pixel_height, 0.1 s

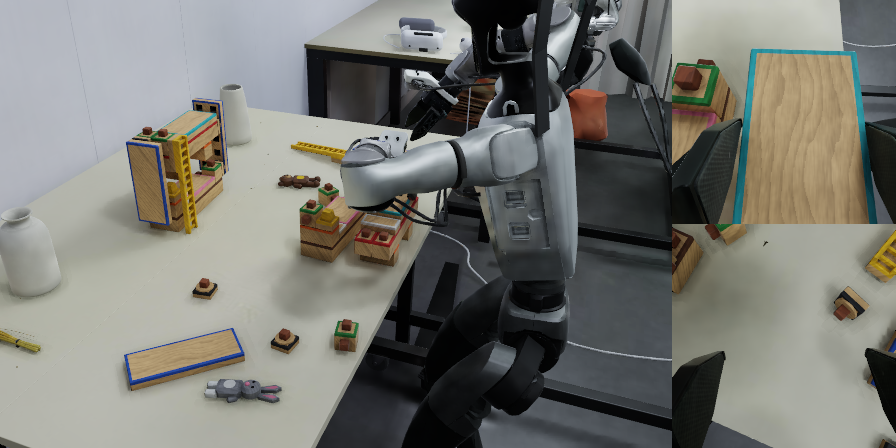R 159 508 1298, -63 77 -2, -2 1 100, 73. L 111 545 1086, 27 63 73, 94 0 -34, 63. Camera 638, 0 49 87, 100 0 0

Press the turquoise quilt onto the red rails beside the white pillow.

R412130130500500500501 L396193091500500500458
